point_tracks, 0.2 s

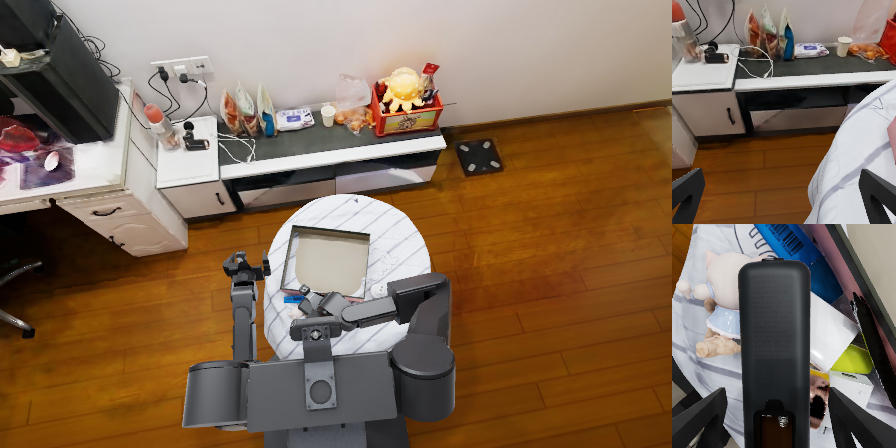R -49 296 1154, -23 39 89, 63 -64 44, 65. L -295 105 1212, -9 -67 74, 100 -7 5, 99. Camera 1238, -1 -43 -90
0: (328.9, 309.0, 1.047)
1: (312.3, 325.4, 1.135)
2: (329.2, 305.7, 1.173)
10: (245.8, 282.7, 1.124)
11: (266.8, 253.4, 1.215)
12: (231.5, 256.2, 1.209)

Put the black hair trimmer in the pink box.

0: (327.1, 309.3, 1.056)
1: (311.1, 325.5, 1.146)
2: (327.7, 305.5, 1.182)
10: (245.1, 282.4, 1.123)
11: (266.1, 253.1, 1.214)
12: (230.8, 255.8, 1.208)
